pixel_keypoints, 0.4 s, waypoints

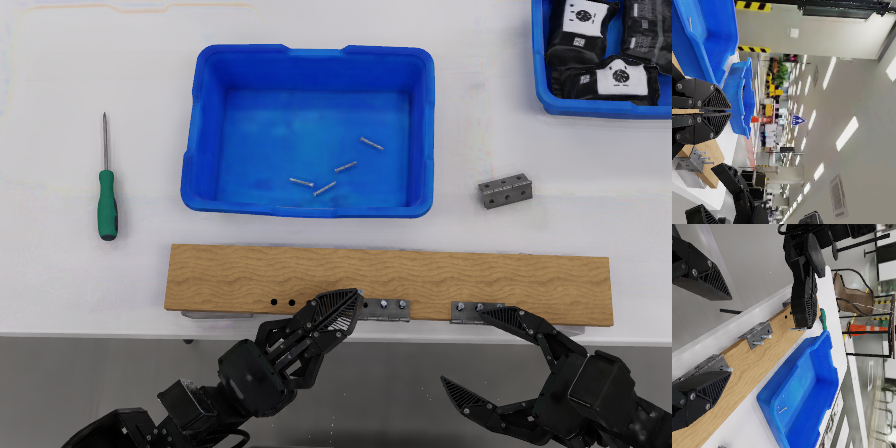R 142 138 742, -70 -29 65, 54 -81 22, 80. L 16 84 730, 77 -64 1, 61 73 -30, 3. Camera 854, -5 -30 -95

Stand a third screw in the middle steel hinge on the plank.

R724756500604739501646631499 L439729522523632525512613522
